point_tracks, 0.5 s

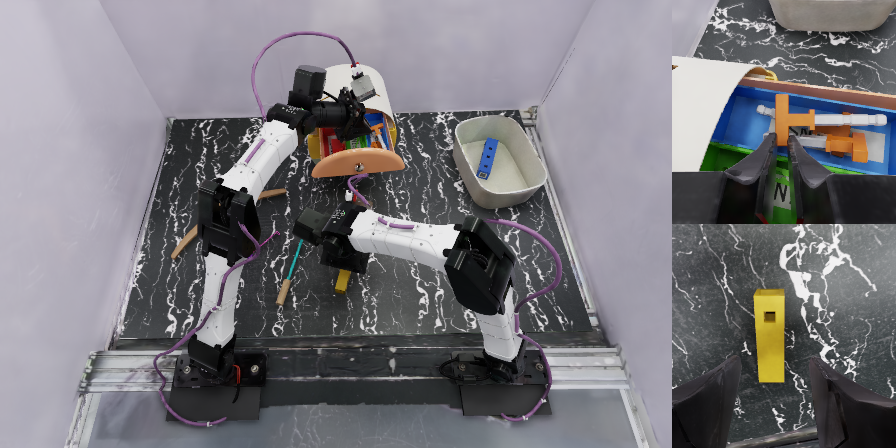R 26 91 961, 15 11 98, 96 21 -17, 51. L 75 -230 972, 89 -8 45, 29 86 -42, 10. Camera 951, -3 -50 -86
0: (340.0, 261.9, 0.843)
1: (332.5, 259.4, 0.967)
2: (361.9, 266.3, 0.955)
10: (322.0, 126.0, 0.918)
11: (369.7, 132.1, 0.966)
12: (365.6, 122.7, 0.978)

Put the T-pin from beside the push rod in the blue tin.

0: (340.0, 261.9, 0.843)
1: (332.5, 259.5, 0.967)
2: (362.0, 266.4, 0.955)
10: (321.7, 125.6, 0.916)
11: (368.6, 129.6, 0.967)
12: (365.7, 123.3, 0.975)
